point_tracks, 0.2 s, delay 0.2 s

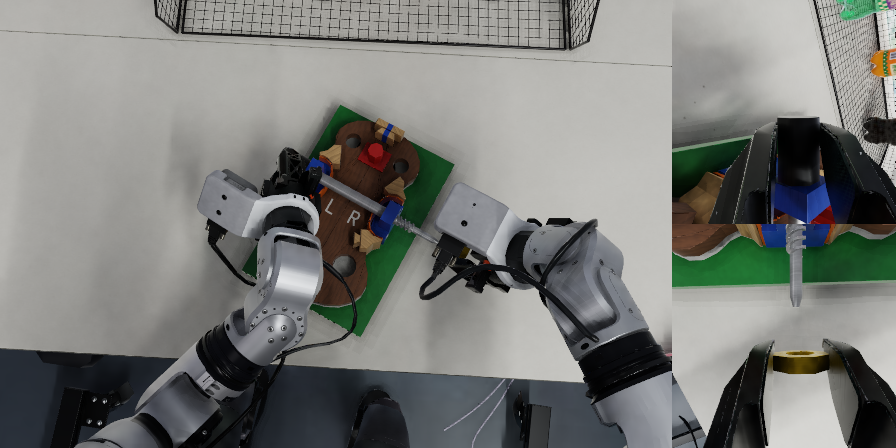R 132 29 754, -43 -1 90, 49 -84 22, 28. L -54 -66 779, -7 -65 76, 36 -73 -59, 22. Camera 823, 0 -23 -97
0: (539.1, 257.7, 0.645)
1: (451.0, 271.0, 0.748)
2: (471.2, 232.7, 0.759)
10: (288.2, 236.5, 0.688)
11: (292.3, 148.9, 0.766)
12: (280.3, 178.5, 0.791)

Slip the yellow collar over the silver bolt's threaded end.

0: (524.9, 254.4, 0.653)
1: (441.6, 261.5, 0.758)
2: (457.0, 232.7, 0.765)
10: (288.1, 236.3, 0.688)
11: (290.5, 152.9, 0.770)
12: (281.7, 174.5, 0.788)
